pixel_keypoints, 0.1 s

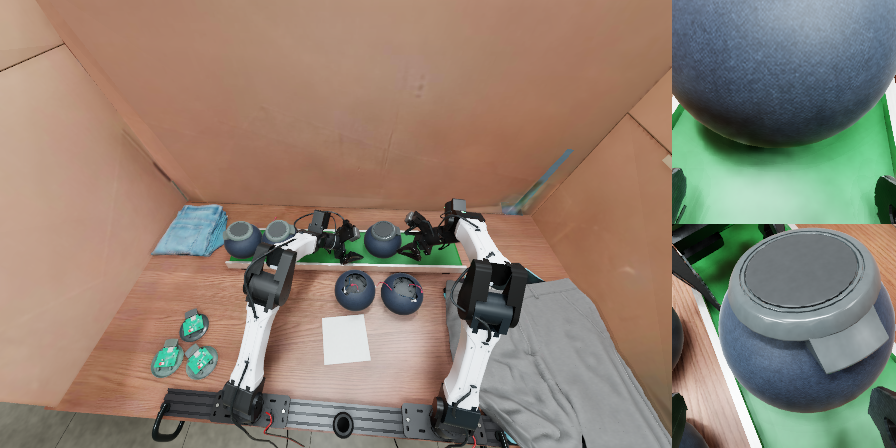R 233 60 865, -70 19 69, 45 -63 63, 94. L 83 84 950, 89 19 41, 11 79 -60, 94. Camera 850, -1 -65 -76

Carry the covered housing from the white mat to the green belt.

R603517480564536499571515470 L495522499526549499521511498
